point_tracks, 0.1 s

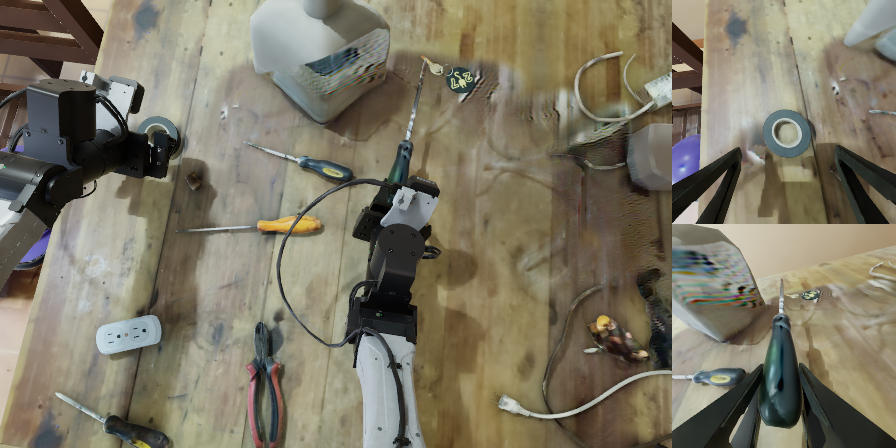R 93 -53 701, 15 -79 59, 95 28 13, 35. L -311 -139 706, 11 -39 92, 97 24 -2, 97. Camera 744, 4 -21 -98
0: (389.0, 253.4, 0.629)
1: (378.7, 185.2, 0.697)
2: (411.2, 195.3, 0.704)
10: (94.4, 155.4, 0.596)
11: (175.8, 145.3, 0.705)
12: (104.7, 128.2, 0.707)

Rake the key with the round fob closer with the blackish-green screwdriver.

0: (394.6, 229.0, 0.635)
1: (390.1, 166.1, 0.704)
2: (401.8, 169.4, 0.707)
10: (94.5, 155.5, 0.596)
11: (175.9, 145.5, 0.705)
12: (104.6, 128.3, 0.707)
